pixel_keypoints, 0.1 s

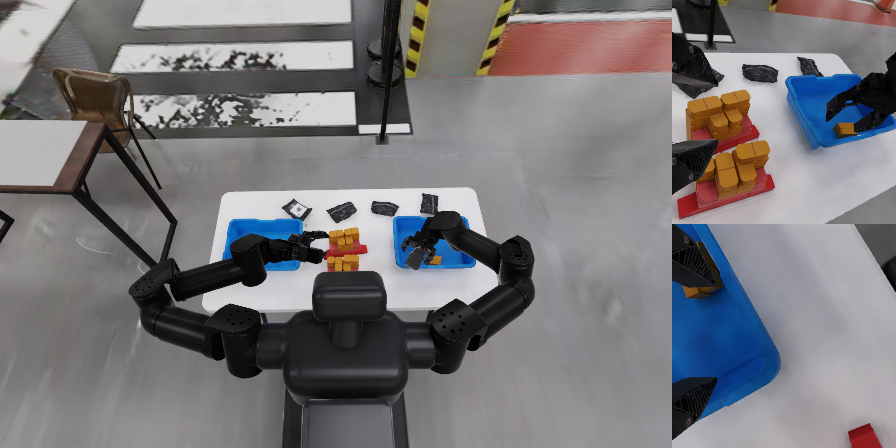R 314 122 1479, -3 40 92, -87 -47 18, 80. L -40 72 1295, 59 -2 80, -12 99 11, 47. Camera 1437, -2 -52 -86

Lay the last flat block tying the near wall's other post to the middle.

R592532504600553505573538504 L471530493493541493497518491
